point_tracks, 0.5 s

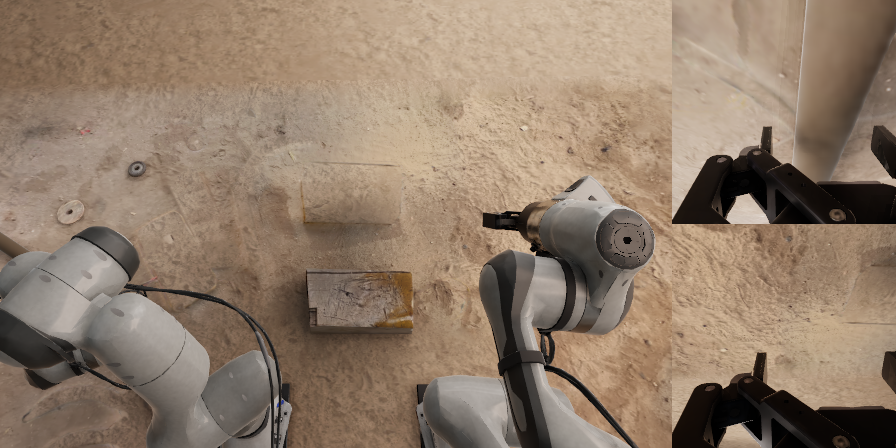R 351 -12 823, 4 -9 100, -100 -2 4, 87. L -675 222 1161, -40 14 91, -50 80 -34, 78. Camera 1162, -3 -41 -91
0: (540.7, 223.1, 0.703)
1: (540.8, 218.5, 0.821)
2: (486.0, 217.6, 0.825)
10: (88.3, 305.3, 1.052)
11: (81.9, 318.9, 1.144)
12: (106.3, 288.7, 1.177)

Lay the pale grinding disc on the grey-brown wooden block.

0: (540.7, 223.1, 0.703)
1: (541.0, 218.5, 0.821)
2: (485.8, 217.6, 0.825)
10: (69.0, 298.7, 0.979)
11: (62.9, 315.5, 1.070)
12: (92.0, 280.2, 1.106)
